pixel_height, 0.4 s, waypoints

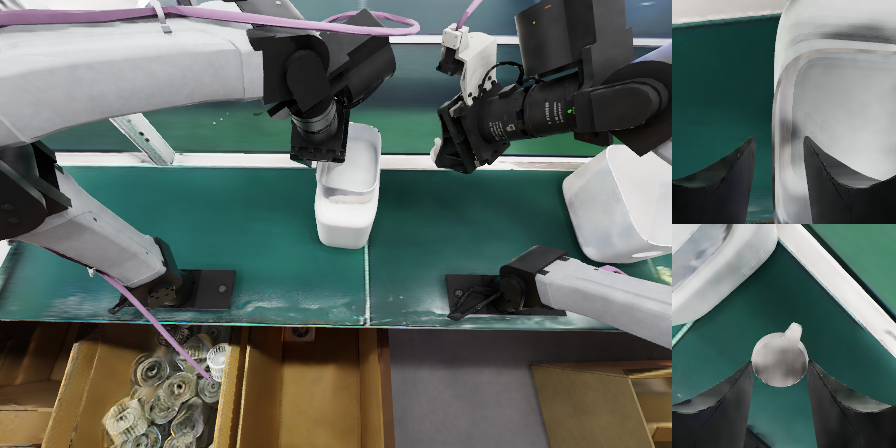R 178 375 281, -44 78 46, 73 1 68, 40. L -29 413 294, 4 91 42, 99 1 -12, 35. Camera 567, -1 92 39, 100 1 0

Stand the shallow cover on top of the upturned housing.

R448153192500500500490 L320146191513500499501
